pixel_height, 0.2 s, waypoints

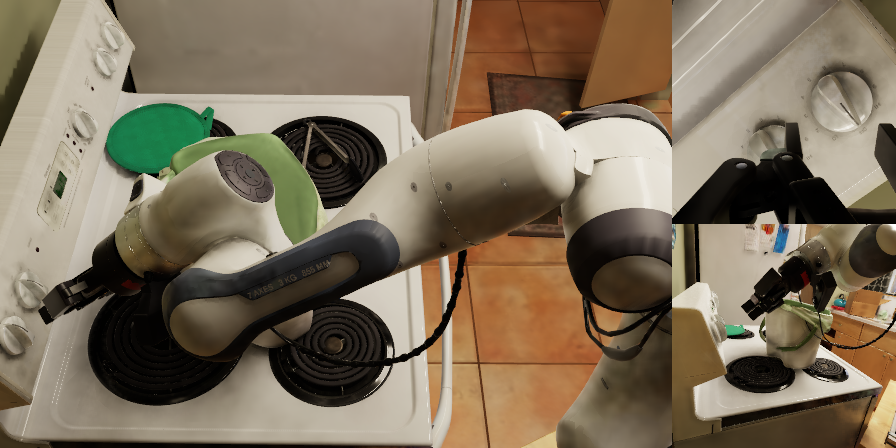R -343 833 581, -73 69 -1, -46 -50 -74, 47. Camera 1054, 0 76 65, 100 0 0

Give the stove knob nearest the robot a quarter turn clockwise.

R049326202506498510501
